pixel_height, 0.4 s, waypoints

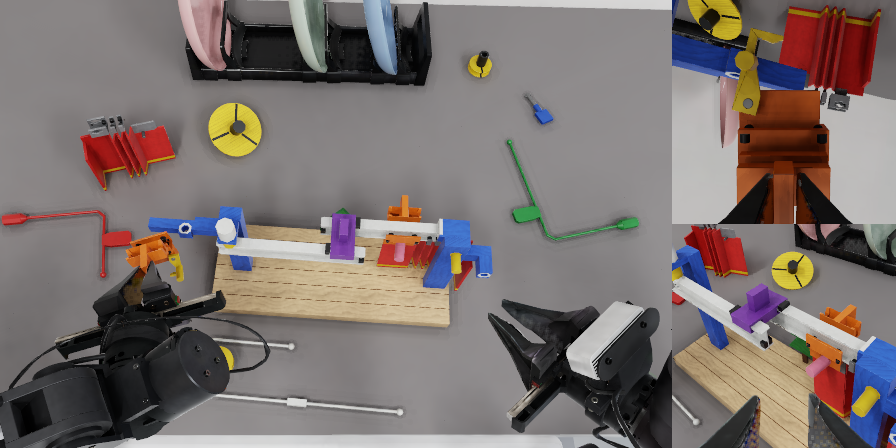R 195 581 171, -62 39 68, 76 12 64, 20. L -178 637 233, -14 47 87, -95 18 -25, 8. Camera 853, 4 91 42, 100 -4 0

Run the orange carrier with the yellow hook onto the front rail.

R506317272500500500499 L176280184513522514492
